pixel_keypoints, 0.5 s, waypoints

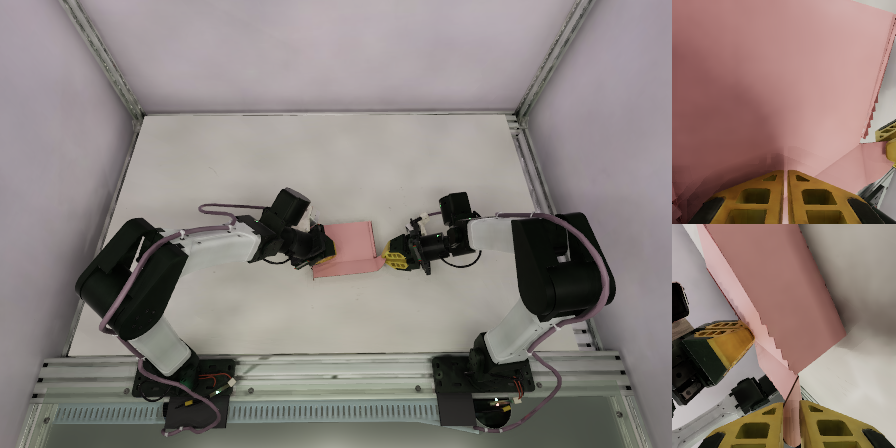R 115 75 868, -91 23 36, 39 77 51, 6. L -10 70 879, 67 26 69, 72 -45 -53, 0. Camera 852, 0 -49 -87

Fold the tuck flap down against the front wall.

R602533502549545504552554500 L457529505498544507492549507
